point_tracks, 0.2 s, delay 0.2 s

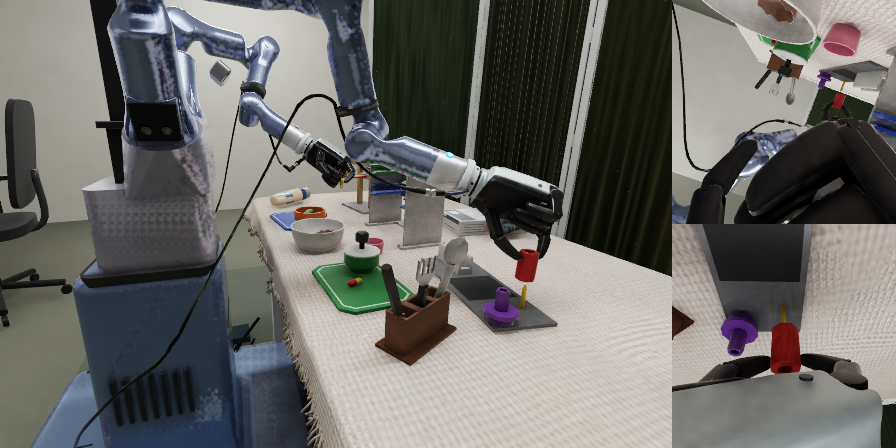R 289 50 539, 7 97 -22, 99 -3 15, 25, tips -11 75 131, -10 122 137, -16 85 83, -34 84 78, -53 89 76. L 2 -114 878, 23 49 -84, 89 24 38, 39, tips 21 64 129, 24 125 135, 23 85 77, 39 86 69, 57 92 62. Camera 286, 0 -96 -28
0: (513.8, 181.7, 0.565)
1: (514.3, 257.9, 0.535)
2: (541.3, 256.5, 0.542)
3: (-0.011, 0.075, 0.131)
4: (-0.010, 0.122, 0.137)
5: (-0.016, 0.085, 0.083)
6: (-0.034, 0.084, 0.078)
7: (-0.053, 0.089, 0.076)
10: (326.7, 160.8, 0.979)
11: (347.2, 181.2, 0.890)
12: (325.9, 174.2, 0.867)
13: (0.021, 0.064, 0.129)
14: (0.024, 0.125, 0.135)
15: (0.023, 0.085, 0.077)
16: (0.039, 0.086, 0.069)
17: (0.057, 0.092, 0.062)

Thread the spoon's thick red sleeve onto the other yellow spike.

0: (514.9, 184.0, 0.564)
1: (523.6, 260.1, 0.535)
2: (535.7, 259.4, 0.538)
3: (-0.011, 0.074, 0.131)
10: (326.7, 160.8, 0.979)
11: (348.3, 181.5, 0.891)
12: (324.9, 173.8, 0.866)
